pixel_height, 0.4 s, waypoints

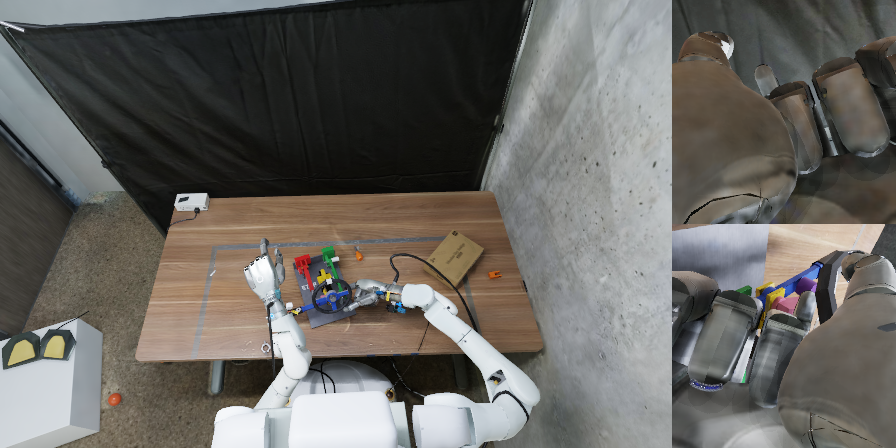R 9 1223 496, -75 43 -51, 26 -52 -81, 31, tips -43 -144 232, -40 -183 233, -13 -144 130, 6 -146 130, 25 -150 123. L -213 1006 599, -6 41 91, -67 -69 27, 26, tips -36 145 235, -35 177 234, -12 143 138, 9 144 134, 28 149 125. Camera 1391, -1 83 56, 100 2 0

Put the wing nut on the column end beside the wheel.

R348304169500500500503t500500500 L272247385500500500503t500501500i500499500r500500500l500500500
